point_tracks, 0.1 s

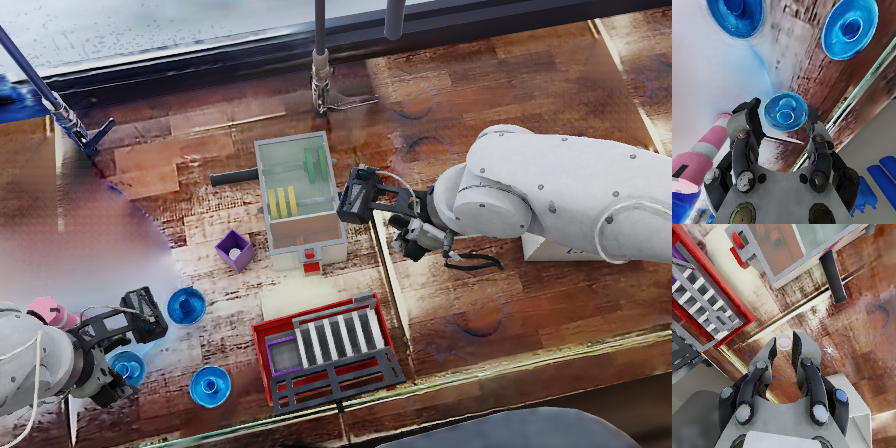R 92 19 829, -33 26 91, 32 -87 37, 20. L -303 208 830, 18 28 94, 53 78 -33, 58. Camera 898, 0 -38 -92
0: (443.1, 214.0, 0.720)
1: (397.3, 249.9, 0.822)
2: (405.2, 225.0, 0.836)
10: (71.0, 366.7, 0.716)
11: (133.7, 395.0, 0.817)
12: (111.3, 347.3, 0.843)

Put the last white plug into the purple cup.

0: (416.5, 211.9, 0.719)
1: (374.5, 241.9, 0.823)
2: (378.3, 229.3, 0.831)
10: (71.1, 366.6, 0.716)
11: (127.8, 382.2, 0.824)
12: (117.1, 359.5, 0.836)
